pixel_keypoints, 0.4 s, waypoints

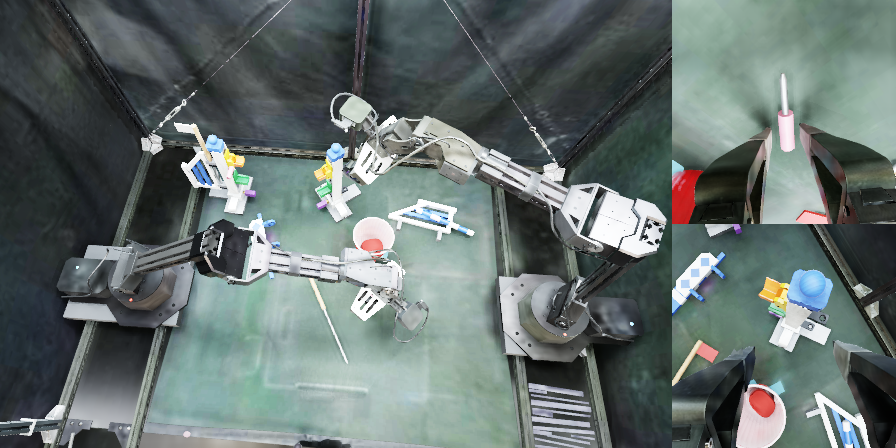R 37 -134 845, -50 7 87, 52 -77 36, 60. L 85 178 987, -9 33 94, -65 69 -30, 21. Camera 984, 1 -42 -91

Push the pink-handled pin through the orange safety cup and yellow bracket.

R551388499507429498527386501 L544590484531608489537599483
